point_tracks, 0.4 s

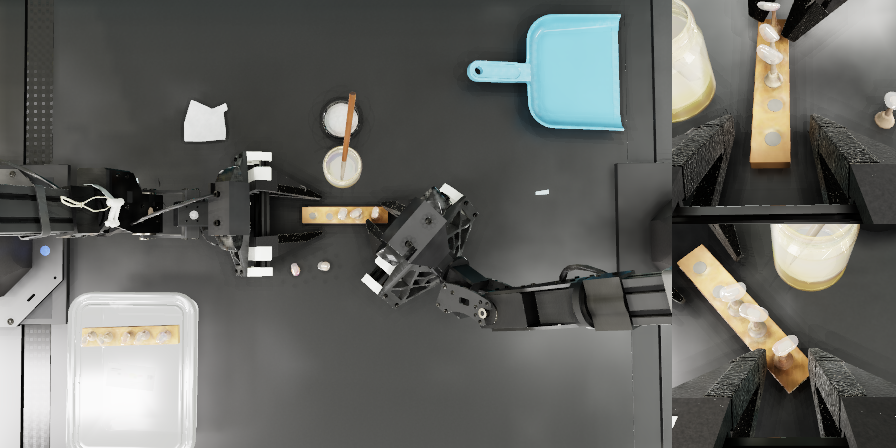R 57 -9 757, -55 -47 69, 66 -75 1, 25. L -30 -11 767, 93 0 37, 1 100 -4, 40. Camera 778, -1 -3 -100
0: (444.8, 265.6, 0.674)
1: (369.3, 230.4, 0.756)
2: (392.6, 203.6, 0.757)
10: (219.6, 214.5, 0.723)
11: (313.2, 238.6, 0.766)
12: (312.7, 192.0, 0.768)

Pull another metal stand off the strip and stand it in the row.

0: (443.0, 264.4, 0.674)
1: (368.0, 229.0, 0.756)
2: (390.8, 203.0, 0.757)
10: (219.7, 214.5, 0.723)
11: (313.3, 238.7, 0.766)
12: (312.8, 191.8, 0.768)
